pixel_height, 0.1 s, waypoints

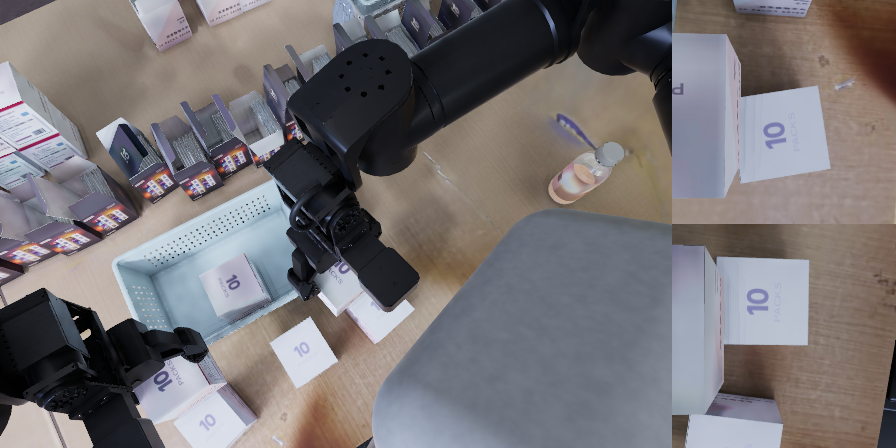R 7 653 134, 12 98 -13, -75 1 -66, 83. L -224 650 -16, 9 99 -14, -82 -1 -58, 83. Camera 882, 0 95 30, 100 0 0

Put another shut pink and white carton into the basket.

R327265228500505500489 L168363229500502499489
